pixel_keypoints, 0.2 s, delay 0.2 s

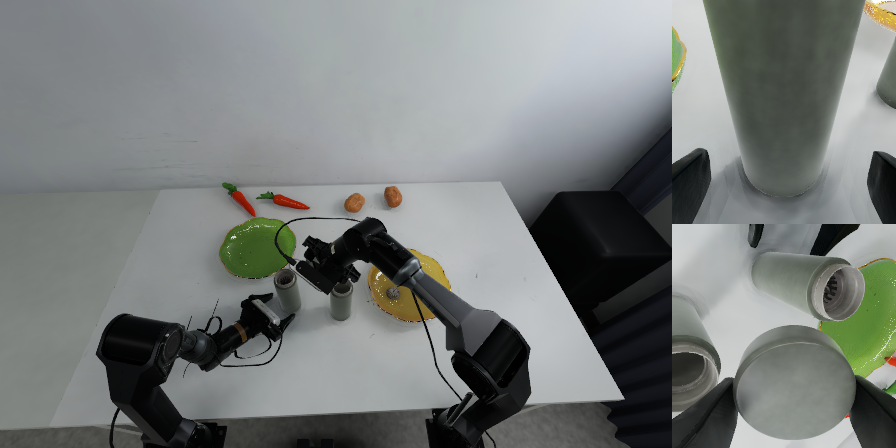R -37 104 718, -39 36 85, -79 -60 -11, 60. L -157 235 851, 61 -26 75, 74 52 -43, 86. Camera 854, 0 -64 -77

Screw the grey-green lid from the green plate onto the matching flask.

R505544500491573497478557503 L422641542468628536442592536
